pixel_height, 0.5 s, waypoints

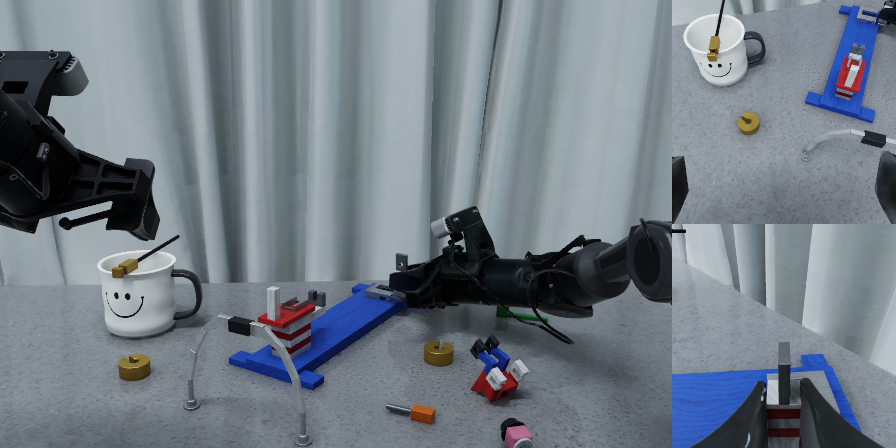R 88 317 888, -76 19 62, 63 -3 78, 16. L -202 150 561, 17 62 77, 98 0 -21, 100. Camera 369, 0 27 96, 100 0 0

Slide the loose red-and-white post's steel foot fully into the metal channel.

R409272057500508502484 L088219219501500500500
